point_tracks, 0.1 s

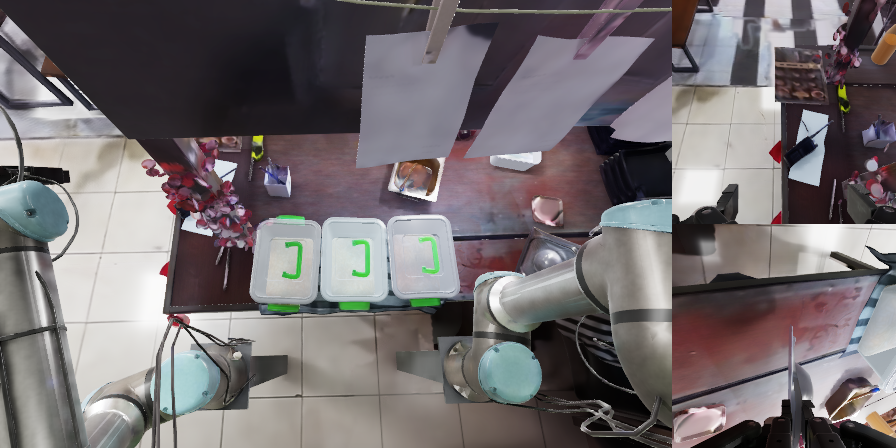R 626 138 916, -40 -32 86, -90 -5 -44, 11. L -542 -86 644, 0 -12 99, 100 -3 0, 88. Camera 1094, 0 -35 -94
0: (623.5, 299.4, 0.813)
1: (576.5, 276.3, 0.923)
2: (569.5, 276.4, 0.910)
10: (-22.4, 176.7, 0.525)
11: (72.7, 176.8, 0.644)
12: (15.1, 178.5, 0.644)

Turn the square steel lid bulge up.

0: (617.6, 307.0, 0.833)
1: (570.7, 280.8, 0.935)
2: (567.6, 279.4, 0.924)
10: (-22.5, 176.7, 0.525)
11: (72.7, 176.8, 0.644)
12: (15.0, 178.5, 0.644)
